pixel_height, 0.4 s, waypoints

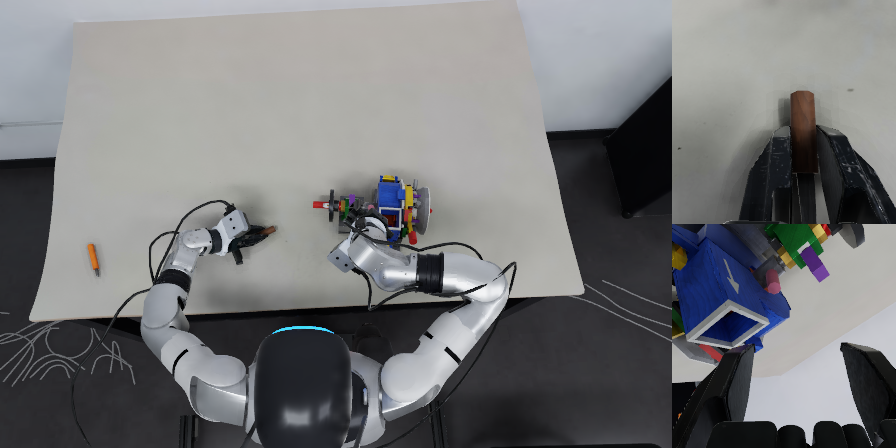R 58 863 331, 7 75 66, -77 -38 52, 51. L -171 1037 350, 76 56 34, 41 0 -91, 13. Camera 1051, -1 94 34, 100 1 0

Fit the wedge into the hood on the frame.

R365214193491507510477 L262232027500501500488
